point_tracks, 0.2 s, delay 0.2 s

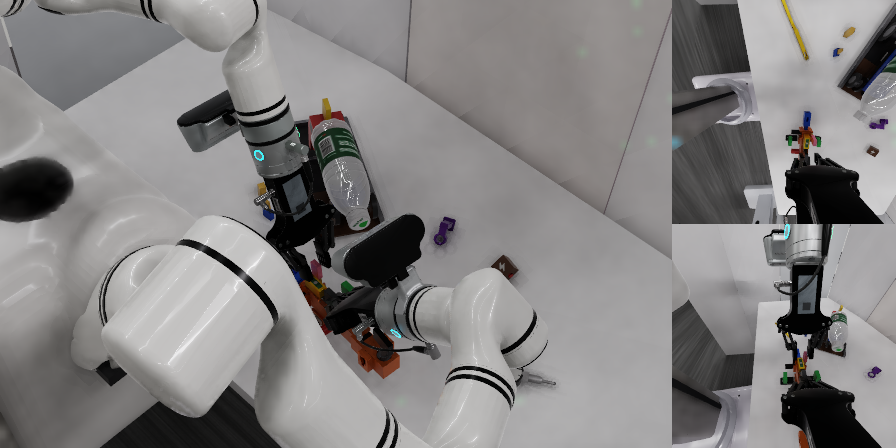R 3 96 1122, -44 3 90, 78 -48 40, 8. L -26 48 1113, 25 82 51, 75 -50 44, 18. Camera 1012, 0 -66 -75
0: (386.9, 308.7, 1.015)
1: (329.1, 309.2, 1.117)
2: (347.1, 297.2, 1.128)
10: (286.1, 179.6, 1.053)
11: (326.3, 256.1, 1.122)
12: (302.0, 272.8, 1.105)

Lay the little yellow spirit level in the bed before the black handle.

0: (374.7, 333.5, 1.042)
1: (322.8, 320.8, 1.146)
2: (336.2, 313.5, 1.154)
10: (286.8, 178.9, 1.052)
11: (327.2, 255.5, 1.121)
12: (303.0, 272.2, 1.104)
